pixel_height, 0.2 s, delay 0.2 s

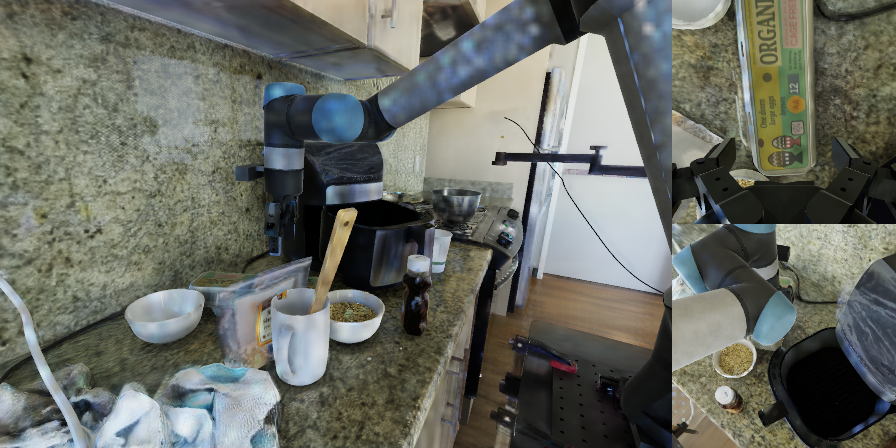R -106 206 635, -4 100 2, 15 -1 99, 85. Camera 357, 0 25 97, 100 -1 0

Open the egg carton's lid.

R257265103497491495501
